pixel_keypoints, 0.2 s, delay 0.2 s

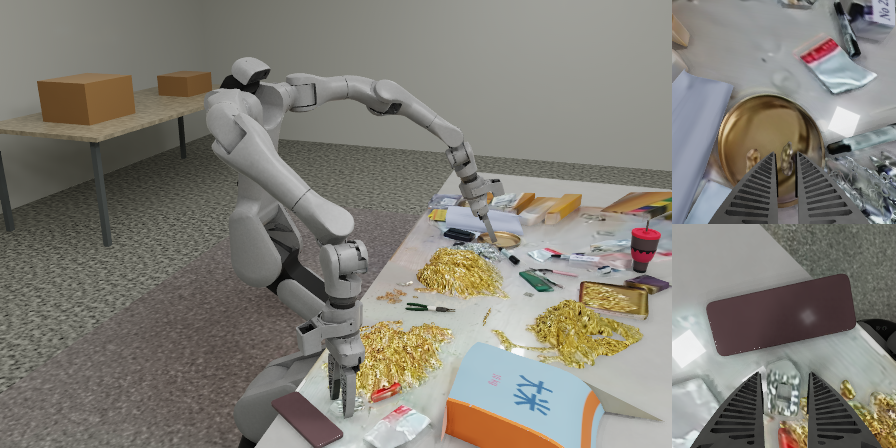R 12 385 1367, 0 94 34, -40 -32 86, 60. L 559 46 2260, 41 83 37, -6 43 -90, 24. Base. Camera 849, 0 -94 -34

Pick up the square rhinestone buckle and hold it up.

R506694501 L645477500657524498655514502 B500500500
